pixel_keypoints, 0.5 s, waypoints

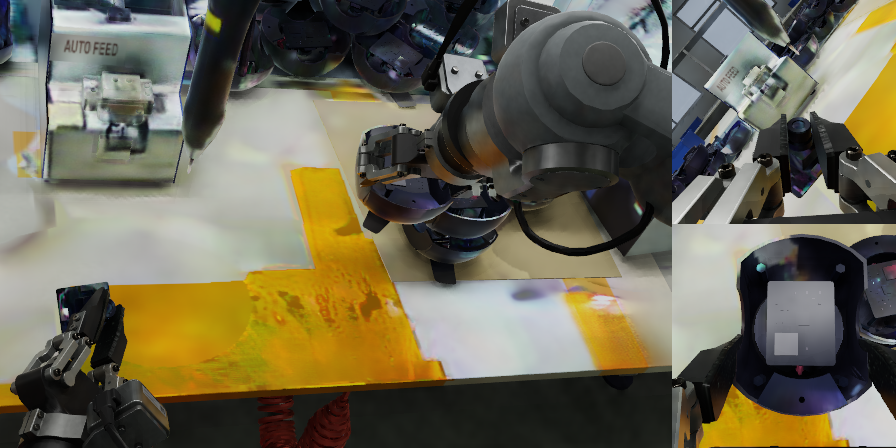R 61 -32 919, -27 20 94, 96 11 25, 76. L -177 64 806, 7 -66 75, 51 67 54, 15. Camera 737, 27 -65 -71

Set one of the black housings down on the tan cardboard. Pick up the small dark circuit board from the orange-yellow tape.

R607392491513435494601453491 L252775524306584499309564503
